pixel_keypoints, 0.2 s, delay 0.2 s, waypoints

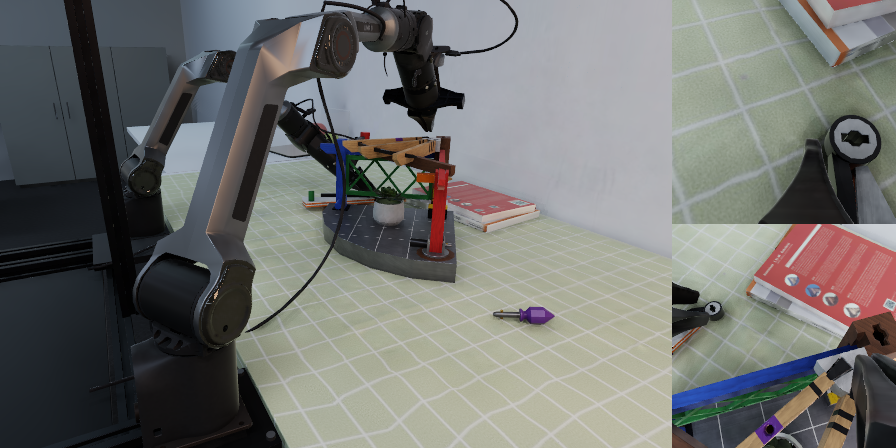R 177 -191 852, 32 45 83, 88 17 -44, 0. L 90 -85 1125, 78 61 14, 1 21 -98, 43. Camera 337, 0 -94 -34

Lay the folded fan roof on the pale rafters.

R581283500587350500597351500 L501408500541455499537449505
